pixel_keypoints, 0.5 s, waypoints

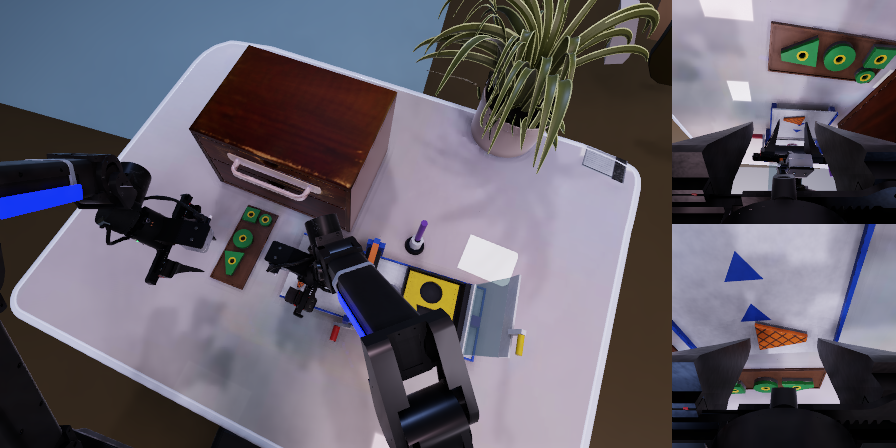R -69 113 778, -38 20 90, -39 85 -35, 64. L -254 57 699, 53 44 72, 22 -90 38, 64. Camera 803, -2 -39 -92

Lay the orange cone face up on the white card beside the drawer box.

R489572506476554504461603507 L312504500376512501360577498
